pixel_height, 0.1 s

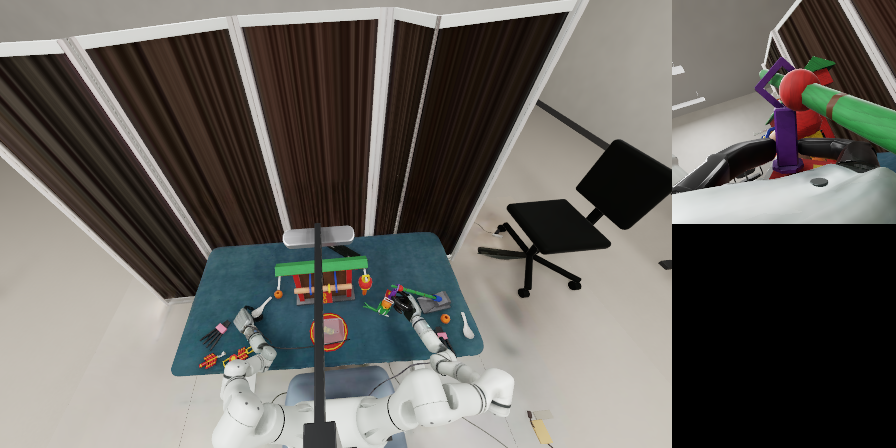R 206 1044 552, -82 -46 35, 16 40 90, 15, tips 3 106 104, -9 121 136, -14 82 80, -29 82 69, -48 84 66. L -440 1238 573, 40 61 69, -84 -7 54, 55, tips -3 88 122, 13 134 140, 14 82 76, 29 81 63, 47 85 58. Camera 1255, -3 73 69, 100 4 0

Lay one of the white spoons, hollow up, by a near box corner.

R392295211500500500485t500500500i500499500 L257313016500501500506t500501499i500500500m500500500
